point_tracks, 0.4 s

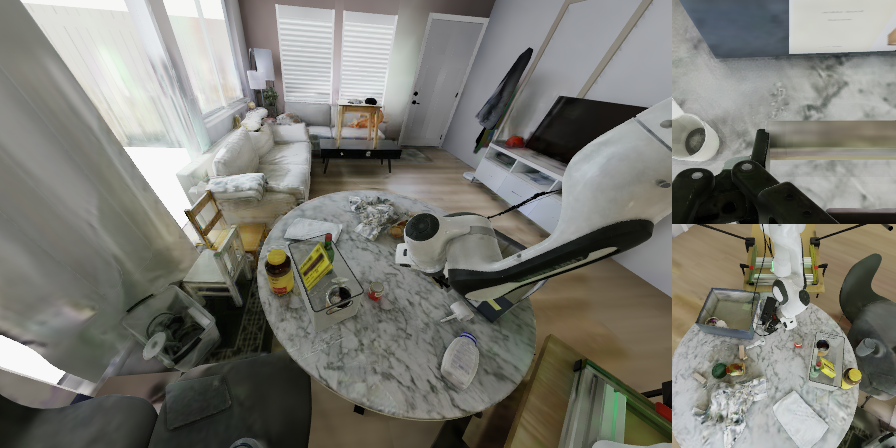R 335 182 673, 45 51 74, 44 59 -68, 75. Camera 609, 5 -78 -63
0: (430.7, 264.5, 0.584)
1: (423.5, 266.9, 0.705)
2: (445.3, 288.3, 0.640)

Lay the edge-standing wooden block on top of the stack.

0: (441.7, 227.1, 0.587)
1: (426.2, 246.4, 0.689)
2: (439.6, 257.1, 0.652)
